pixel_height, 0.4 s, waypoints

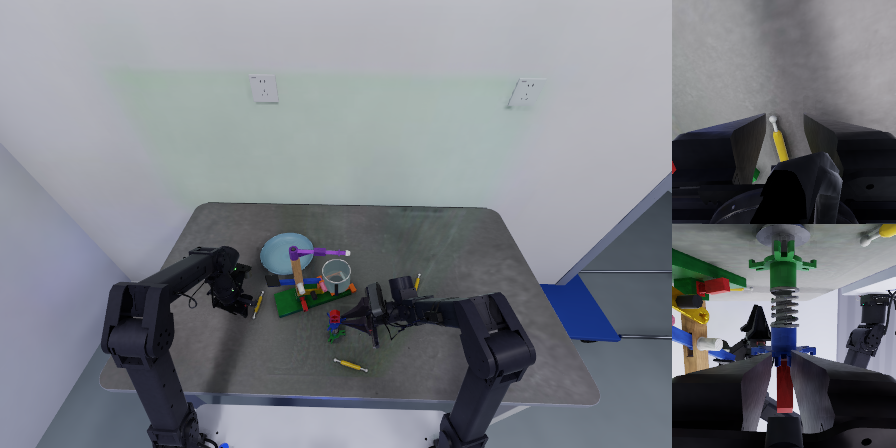R 26 744 353, -97 26 -5, 5 -1 -100, 14. L -292 796 401, 15 98 -10, -92 17 35, 31. Camera 849, 0 71 70, 100 0 0

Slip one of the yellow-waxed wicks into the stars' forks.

R345320105500500500486 L258297037480475526501
